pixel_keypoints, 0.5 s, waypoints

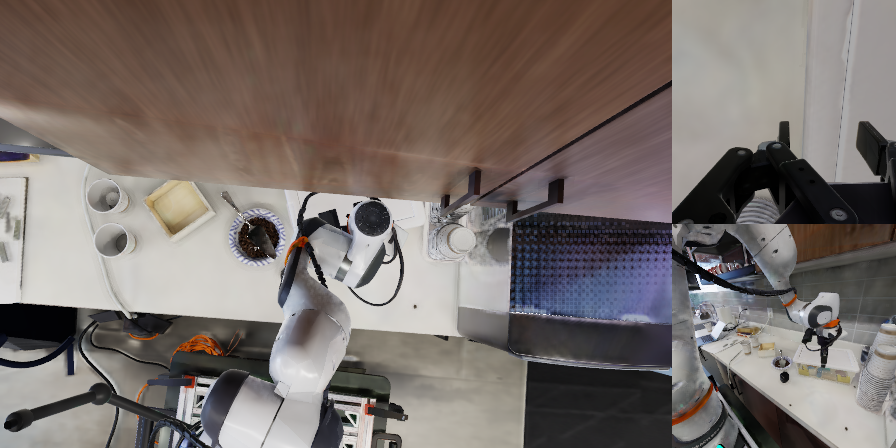R 69 25 1436, -1 11 99, -25 -96 11, 50. Camera 1560, 1 -11 -99

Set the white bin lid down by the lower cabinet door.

R531508484529521487527510484
